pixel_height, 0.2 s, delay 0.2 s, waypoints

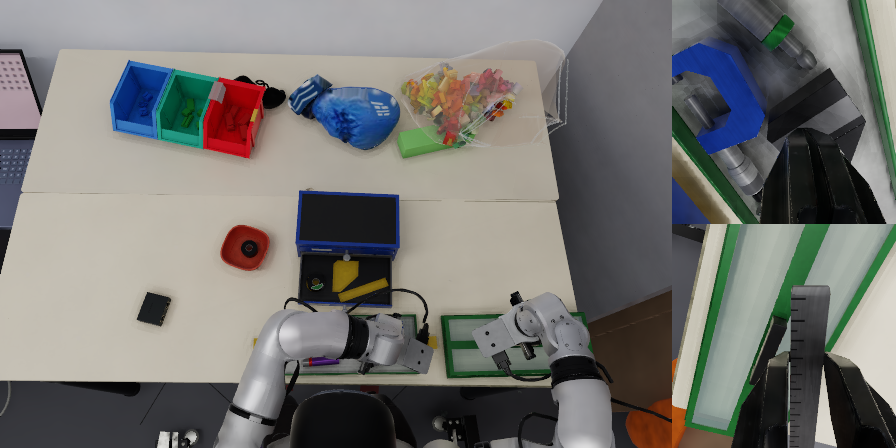R 325 911 160, 0 100 2, -39 -2 92, 16. L 95 981 138, 1 100 0, -36 1 -93, 0. Camera 1018, 2 93 37, 100 -2 0

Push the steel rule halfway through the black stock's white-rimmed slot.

R508332107500499500484 L383348039500489501500
